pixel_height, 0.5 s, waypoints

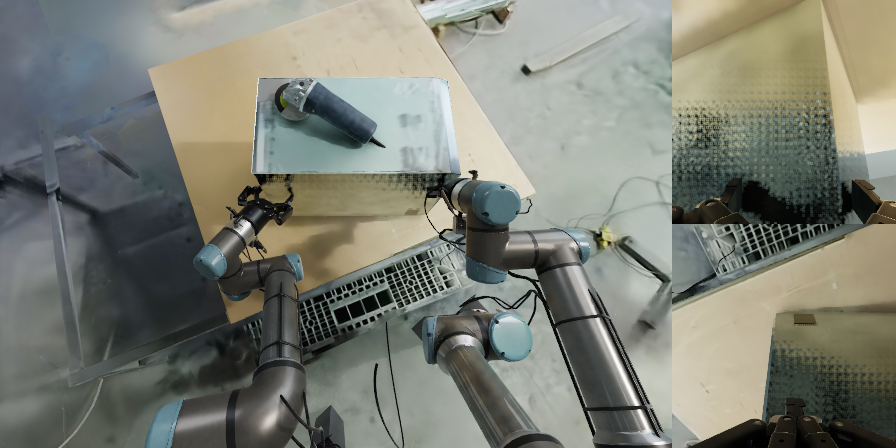R 288 810 346, 0 88 47, -100 0 -1, 0. L -168 884 375, 41 43 80, -89 0 46, 88. Camera 1075, 0 96 29, 100 0 0

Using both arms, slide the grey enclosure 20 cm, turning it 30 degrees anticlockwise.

R453178283500494500500 L286187206501495500500
